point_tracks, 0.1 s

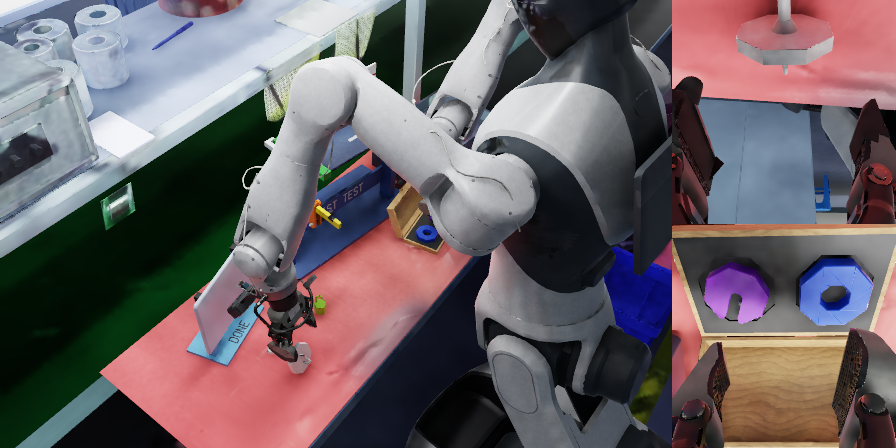R 248 -45 1567, 0 72 69, -51 60 -62, 63. L -73 234 1264, 21 78 59, 51 -60 61, 80. Camera 1140, 0 -72 -69
0: (441.5, 168.1, 1.484)
1: (442.7, 196.4, 1.593)
2: (428.9, 215.8, 1.541)
10: (283.7, 298.3, 1.193)
11: (312.7, 323.3, 1.294)
12: (285.5, 359.1, 1.233)

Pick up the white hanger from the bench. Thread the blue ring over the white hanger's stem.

0: (440.8, 169.9, 1.484)
1: (442.1, 198.0, 1.593)
2: (428.2, 217.6, 1.541)
10: (284.1, 300.5, 1.197)
11: (313.1, 325.2, 1.299)
12: (286.0, 361.1, 1.237)
